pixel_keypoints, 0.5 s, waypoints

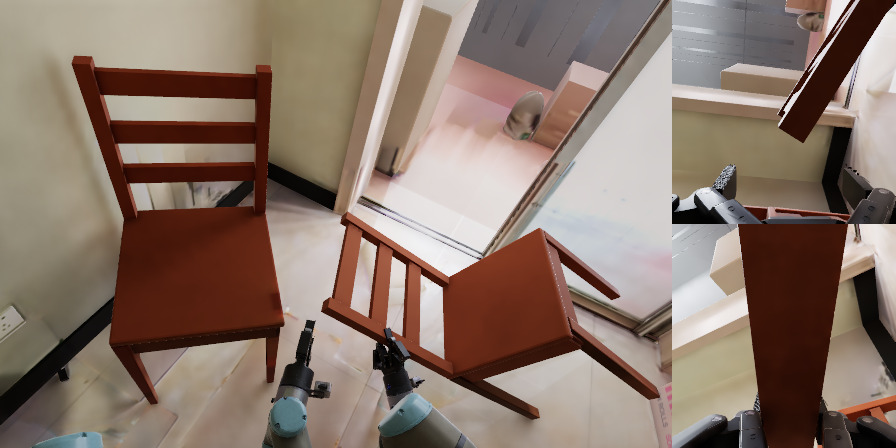R 144 337 1229, -24 -87 43, -59 48 65, 37. L -69 286 1092, 20 -70 69, -7 69 72, 87. Camera 1447, 16 -66 -74

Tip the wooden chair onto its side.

R558725498549663507545666488 L475697528484659531506637535
